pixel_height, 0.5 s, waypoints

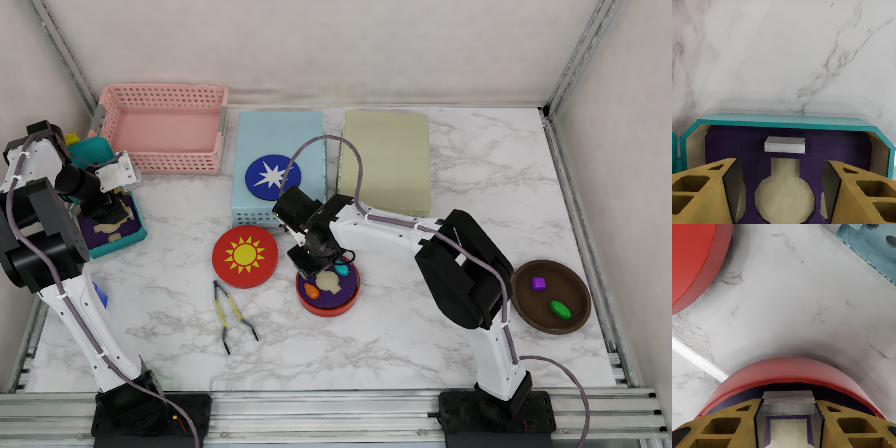R -32 927 458, -14 97 19, 78 -1 63, 25. L -441 910 583, 31 92 22, 44 6 -89, 42. Camera 969, 1 86 51, 100 -1 0

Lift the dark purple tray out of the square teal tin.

R313263041500500500475 L126212028493501498499
